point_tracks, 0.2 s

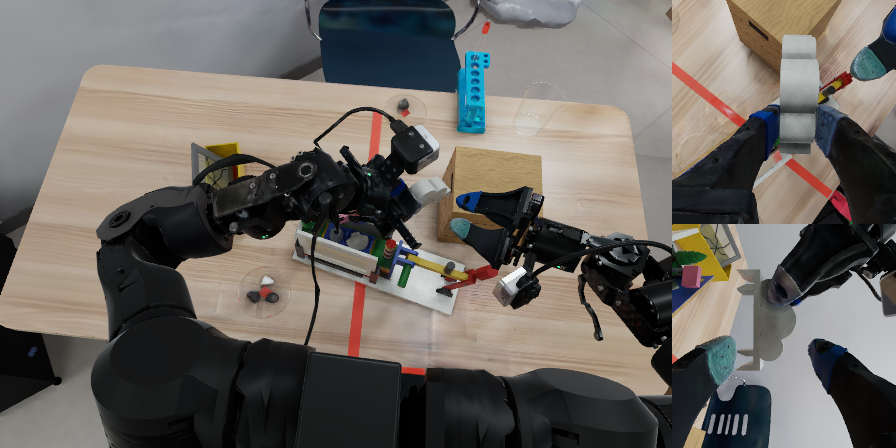R 163 -14 642, -91 -32 26, -6 -51 -86, 49. L 100 -32 656, 60 4 80, 51 75 -42, 22. Camera 863, 0 -39 -92
0: (549.3, 243.2, 0.612)
1: (453.8, 226.6, 0.672)
2: (461.8, 199.5, 0.613)
10: (359.8, 192.8, 0.560)
11: (417.6, 212.3, 0.647)
12: (400.1, 189.9, 0.664)

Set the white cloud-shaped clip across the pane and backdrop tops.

0: (548.8, 243.2, 0.611)
1: (453.4, 225.1, 0.671)
2: (462.4, 197.4, 0.611)
10: (358.2, 195.1, 0.561)
11: (411.1, 207.2, 0.653)
12: (402.5, 196.7, 0.662)
